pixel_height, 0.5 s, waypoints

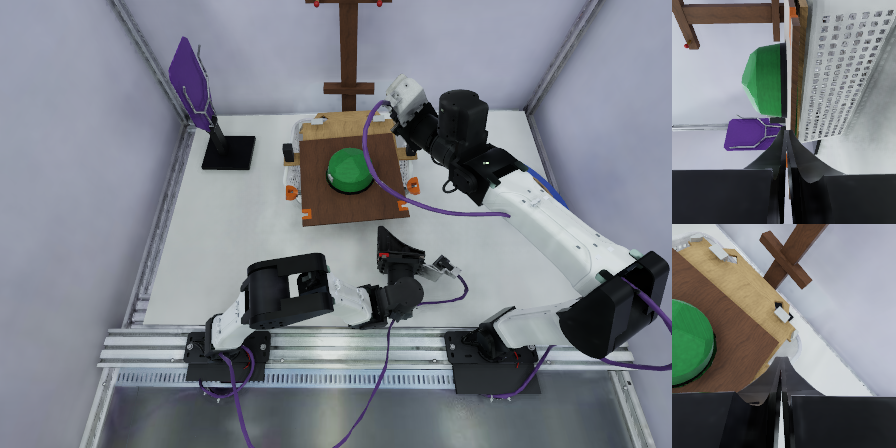R 119 524 527, -48 23 85, 69 -50 53, 0. L 87 707 354, 8 1 100, 0 100 -1, 0. Camera 842, -3 88 47, 100 4 0

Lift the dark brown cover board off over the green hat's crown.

R401120313499500499500 L383234128501494503500
